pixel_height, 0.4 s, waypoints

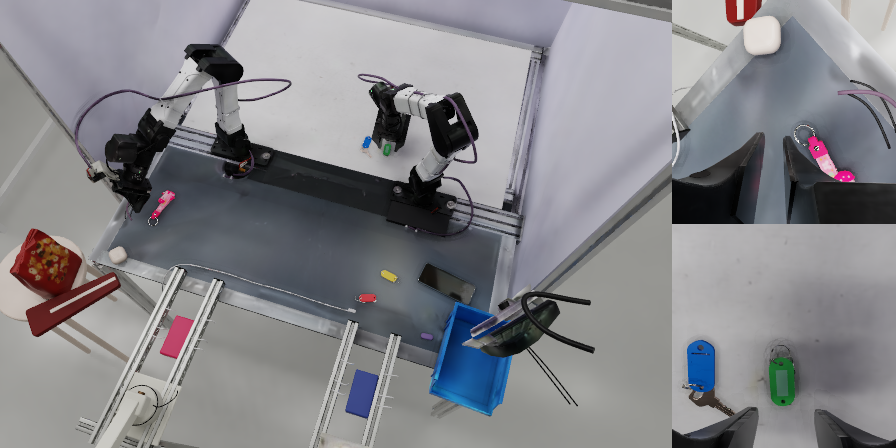R 157 1308 940, 8 97 24, 97 -2 -26, 43. L -589 1229 674, -49 68 -54, -49 30 82, 15. Camera 1351, -1 89 45, 100 1 0

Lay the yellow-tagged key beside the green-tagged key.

R366178074494449501501 L135206122500500500501
